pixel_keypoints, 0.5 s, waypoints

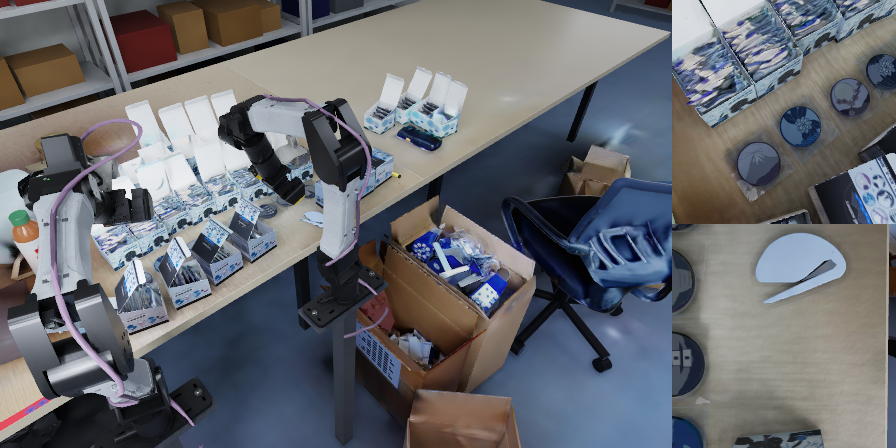R -130 -85 1133, 26 52 81, 67 51 -54, 94. L -425 -22 893, -10 8 99, 98 -16 11, 93. Camera 836, -1 -75 -66

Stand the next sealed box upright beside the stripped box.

R510374601489408580519446594 L256472500313477500250490500
